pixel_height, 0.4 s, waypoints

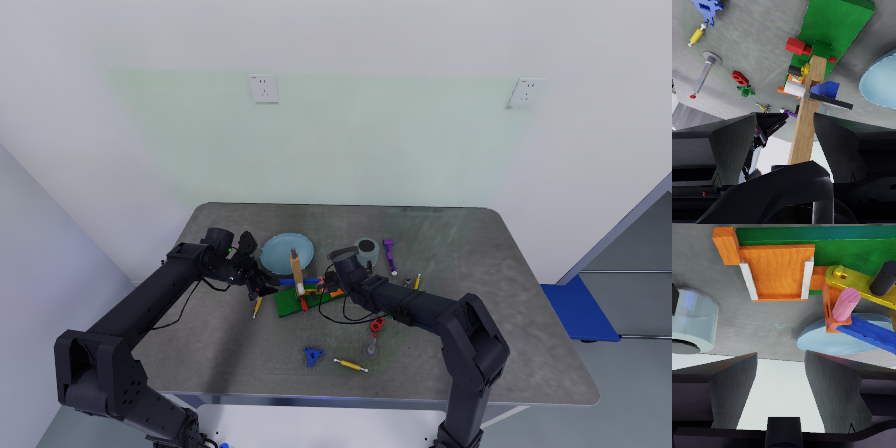R 8 727 496, -25 67 70, -94 -1 -33, 37. L -178 655 417, 68 71 18, -47 23 85, 50. Camera 849, 0 71 70, 100 0 0

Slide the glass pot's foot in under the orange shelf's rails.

R354257125484500494549 L283292205479469459493
